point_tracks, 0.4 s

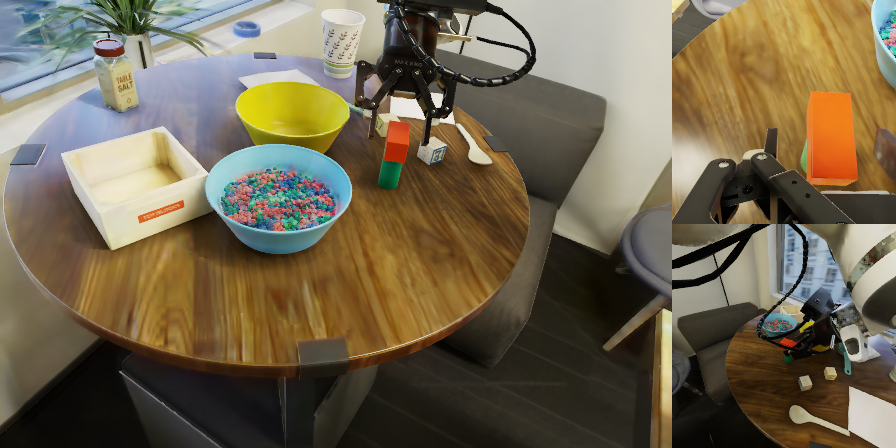R 87 -120 633, -13 99 -6, -99 -13 0, 71. Camera 397, 10 -74 -66
0: (408.8, 55.5, 0.640)
1: (430.7, 142.8, 0.633)
2: (365.9, 134.1, 0.633)

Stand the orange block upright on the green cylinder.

0: (407.8, 54.0, 0.640)
1: (429.6, 141.3, 0.633)
2: (364.6, 132.5, 0.633)
